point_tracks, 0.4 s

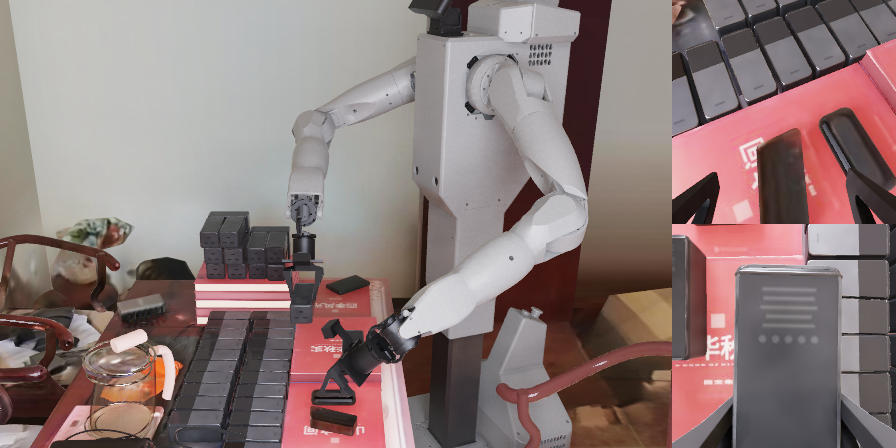R -82 181 1806, 0 99 -10, -100 0 2, 55. L -7 334 1526, -63 56 53, 42 -32 85, 78. Camera 996, 0 -94 -34
0: (303.8, 248.2, 1.818)
1: (318.4, 295.9, 1.805)
2: (288.5, 295.9, 1.807)
10: (370.0, 354.7, 1.463)
11: (342.4, 369.9, 1.568)
12: (322.5, 393.2, 1.484)

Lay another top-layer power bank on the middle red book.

0: (313.5, 268.7, 1.778)
1: (320.9, 317.5, 1.766)
2: (306.7, 317.7, 1.766)
10: (370.0, 354.7, 1.463)
11: (342.5, 369.7, 1.568)
12: (322.4, 393.3, 1.484)
